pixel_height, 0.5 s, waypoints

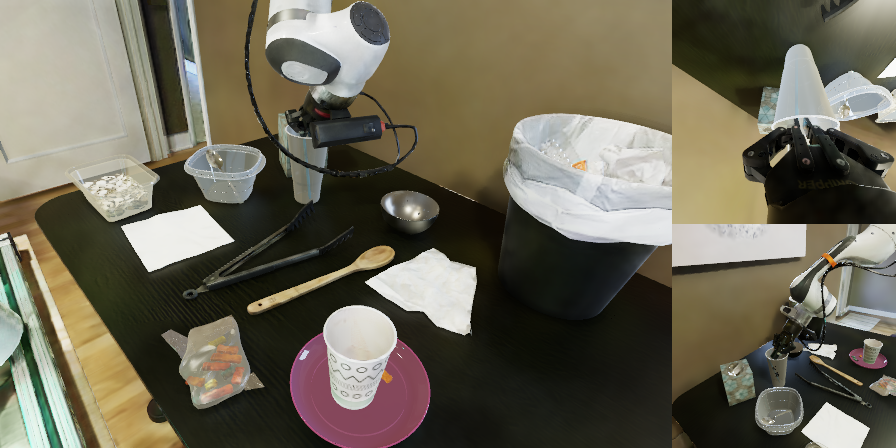R -47 335 857, -30 73 62, -90 0 -43, 14. Camera 498, 3 56 83, 100 -5 0

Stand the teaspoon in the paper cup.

R310114213499499500501
